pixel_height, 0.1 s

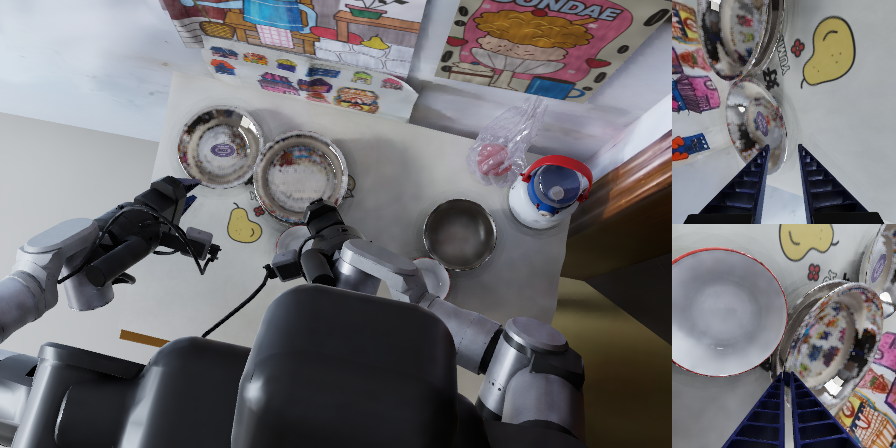R -24 1391 241, -23 86 45, -42 -51 75, 8. L -238 1381 278, 47 74 49, -32 66 -68, 31. Camera 1435, 0 99 16, 100 0 0

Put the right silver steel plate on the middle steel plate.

R321213044500499500515 L195191053500500500499
